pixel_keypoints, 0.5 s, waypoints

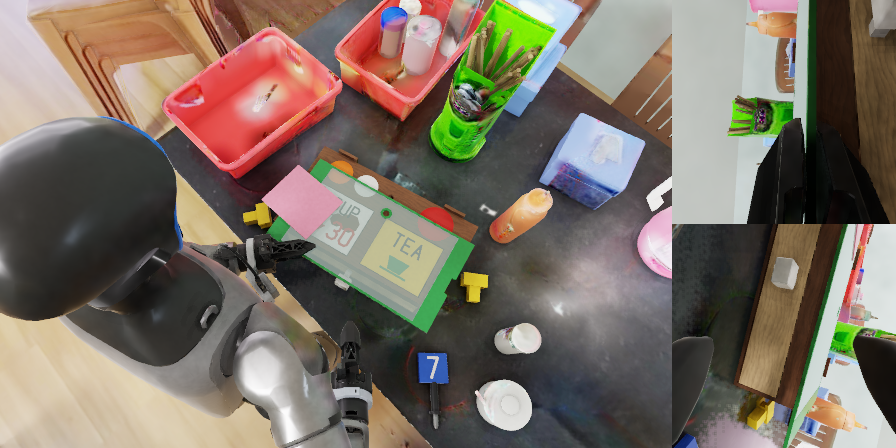R 23 189 693, 1 -69 73, -2 -73 -69, 77. L -46 41 750, 99 -15 5, 1 37 93, 4. Camera 809, -1 -35 -94

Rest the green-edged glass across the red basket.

R515787500514697498514650502 L400540454472526453471521458
